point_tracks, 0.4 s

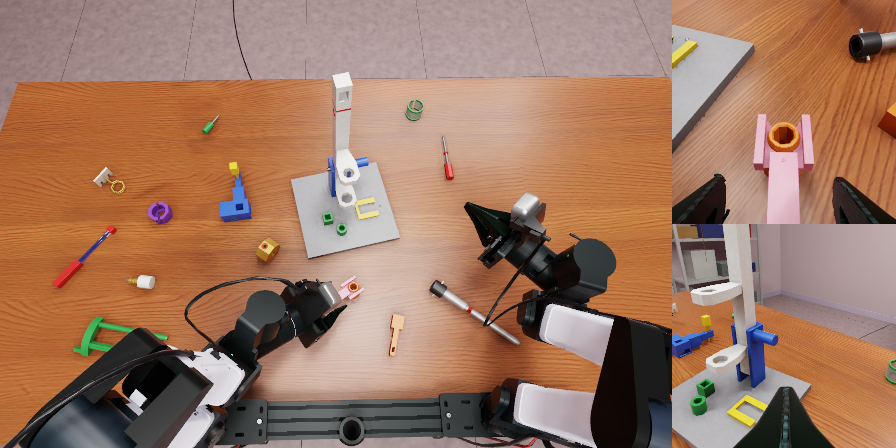R 229 -26 665, -70 -66 27, 71 -64 28, 0. L -5 138 737, 73 -29 61, 56 77 -30, 51. Camera 795, 1 -37 -93
0: (530.5, 256.9, 0.632)
1: (467.5, 212.6, 0.662)
2: (474.7, 205.1, 0.667)
10: (280.9, 326.4, 0.663)
11: (344.0, 313.5, 0.726)
12: (322.8, 282.1, 0.748)

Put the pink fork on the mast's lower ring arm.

0: (530.6, 256.9, 0.632)
1: (467.5, 212.7, 0.662)
2: (474.7, 205.2, 0.667)
10: (286.5, 325.0, 0.681)
11: (346.8, 313.3, 0.747)
12: (326.4, 283.3, 0.769)
